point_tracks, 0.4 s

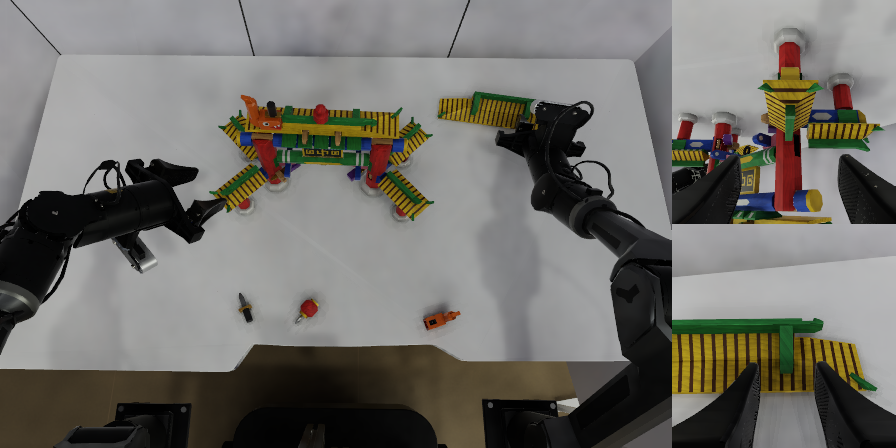R 360 -186 792, 13 -67 73, 99 15 -5, 33. L -197 -50 639, 51 -26 82, -69 -69 21, 60. Camera 750, 0 -29 -96
0: (546.3, 159.2, 0.704)
1: (517.2, 120.9, 0.793)
2: (546.2, 124.8, 0.790)
10: (130.4, 209.0, 0.540)
11: (187.0, 172.8, 0.647)
12: (220.4, 209.0, 0.630)

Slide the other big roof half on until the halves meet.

0: (544.2, 150.7, 0.720)
1: (516.2, 114.2, 0.809)
2: (544.3, 118.0, 0.807)
10: (130.4, 209.0, 0.540)
11: (186.8, 172.6, 0.647)
12: (220.6, 209.2, 0.630)
